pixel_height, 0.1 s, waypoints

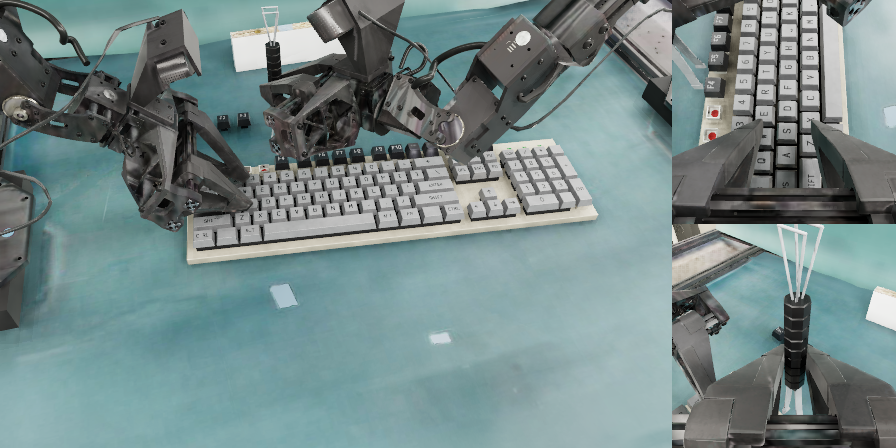R -61 358 521, -79 14 60, 60 2 80, 11. L -94 433 442, 75 65 13, 17 0 -98, 32. Camera 487, 1 74 67, 100 -1 0

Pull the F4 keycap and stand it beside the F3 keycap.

R274090121502500499489 L236195041500499501501
